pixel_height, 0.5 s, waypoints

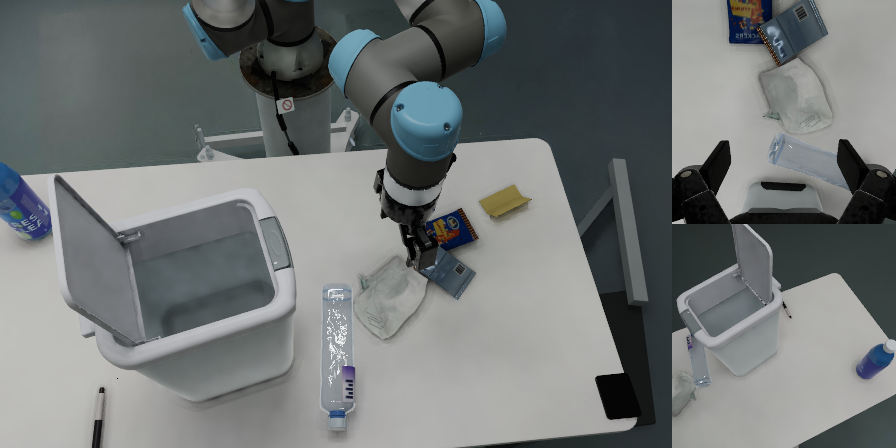R 105 788 386, 1 100 0, 39 -1 -92, 87. Camera 979, 1 89 46, 100 -1 0

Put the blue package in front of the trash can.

R455226040500500500500
